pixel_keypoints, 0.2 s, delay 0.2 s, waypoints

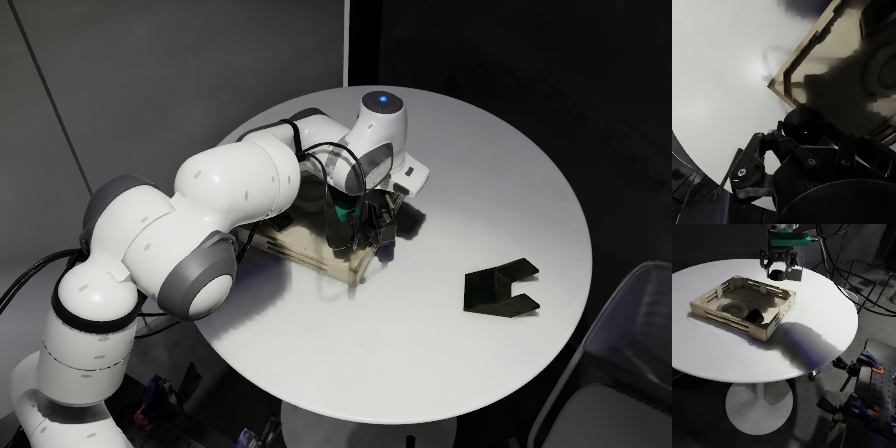R 85 7 1408, 2 61 79, -25 -76 59, 73. Camera 1220, 0 -61 -80

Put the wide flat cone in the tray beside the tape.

R520440521520511529515481511
